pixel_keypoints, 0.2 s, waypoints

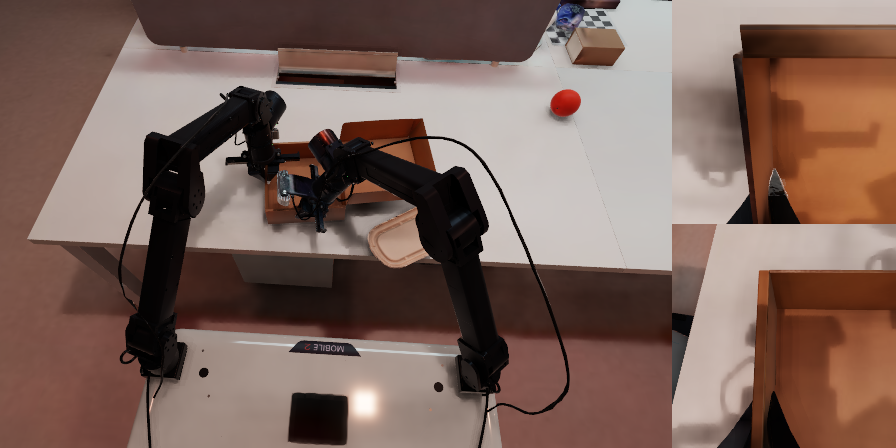R -86 -24 923, -59 46 66, -11 -86 51, 6. L -173 -112 988, -2 52 85, 100 -6 6, 2. Camera 828, 2 -50 -86

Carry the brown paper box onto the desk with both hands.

R491438480462485484461475480 L421376479431426481425427482
